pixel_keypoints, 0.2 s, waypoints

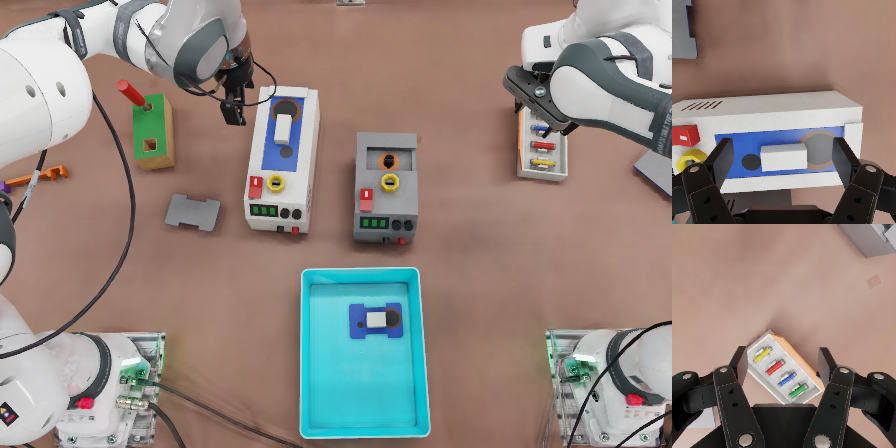R 365 -192 875, 2 32 95, -66 -71 25, 62. L -184 -243 971, 1 29 96, 13 -95 29, 82. Camera 1054, -1 -32 -95

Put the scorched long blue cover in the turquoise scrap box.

R724286500714368499679321501 L420273513432297511426357511
